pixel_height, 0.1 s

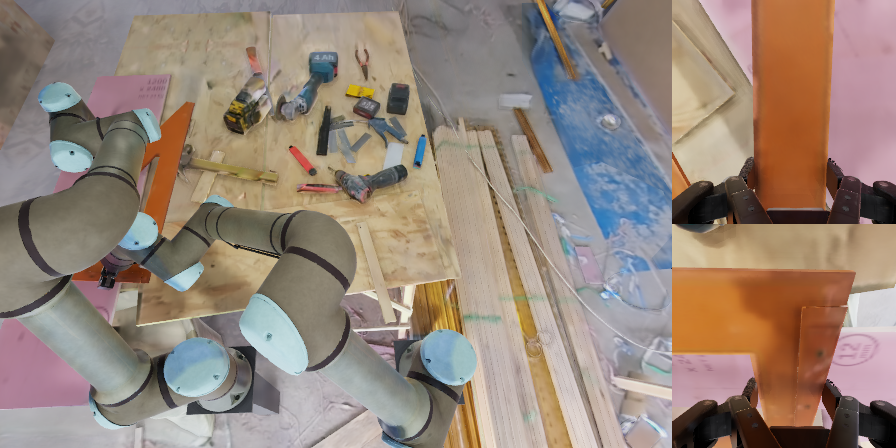R -591 910 378, -62 78 5, -2 4 -100, 64. L -627 900 668, -5 100 5, -88 -7 48, 67. Camera 1036, 0 87 49, 100 0 0

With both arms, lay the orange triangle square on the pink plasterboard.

R103271120500499499460 L118179131500499500459
